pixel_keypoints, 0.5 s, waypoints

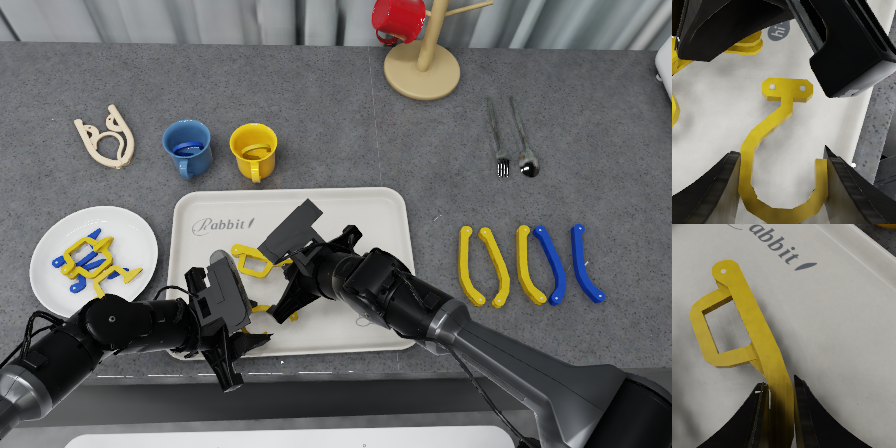R -61 61 735, -48 -3 87, 65 -68 34, 12. L -115 137 700, 58 11 80, 41 82 -41, 46. Camera 745, 6 -46 -89

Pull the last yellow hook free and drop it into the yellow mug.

R501577501458570505467556500 L344659502419662515413641490
